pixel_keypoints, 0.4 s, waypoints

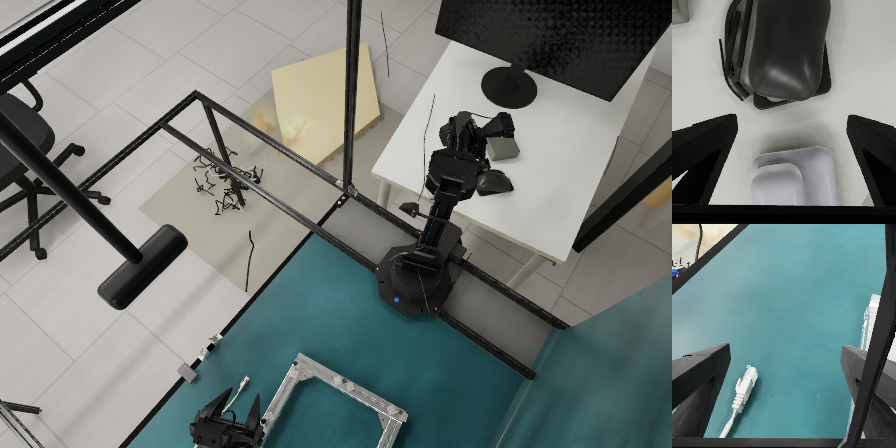R -216 399 1039, 23 -66 71, 97 15 -18, 62. L 427 -182 1327, 51 40 76, 4 87 -49, 61. Camera 1220, 0 -46 -89

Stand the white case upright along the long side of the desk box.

R386836500391752500424763500 L608366474617420484610382486
